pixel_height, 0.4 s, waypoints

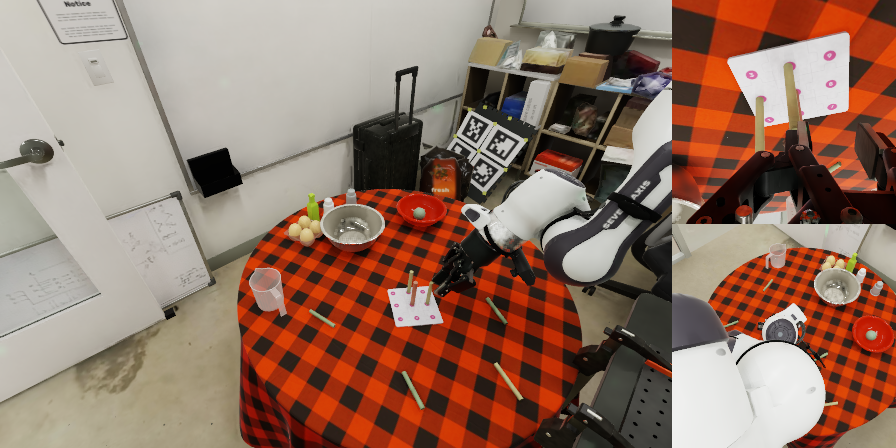R 222 604 510, -52 86 -2, -15 -11 -98, 40. Camera 709, -3 62 78, 100 4 0

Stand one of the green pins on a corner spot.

R435305117474534456501
